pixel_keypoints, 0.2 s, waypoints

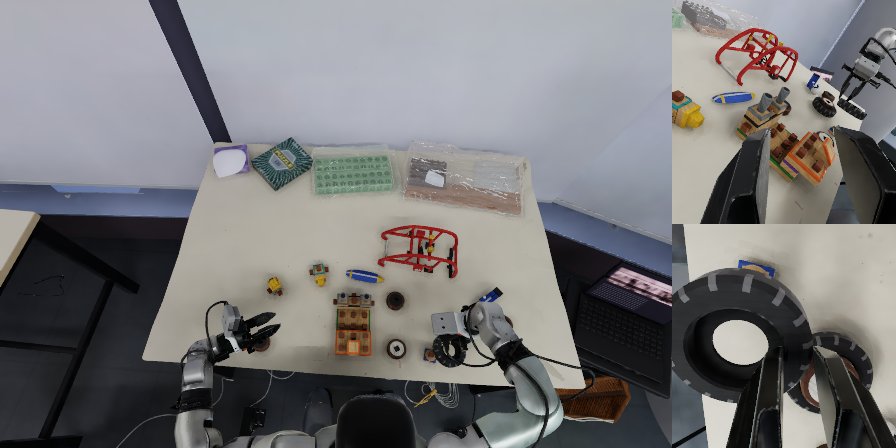R 295 286 903, -21 51 84, 0 -85 52, 16. L -149 232 837, 90 -35 27, 41 44 -80, 36. Camera 1021, 0 -48 -88

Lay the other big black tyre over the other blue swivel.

R639651506622676513620664504 L390678500442658497435632503
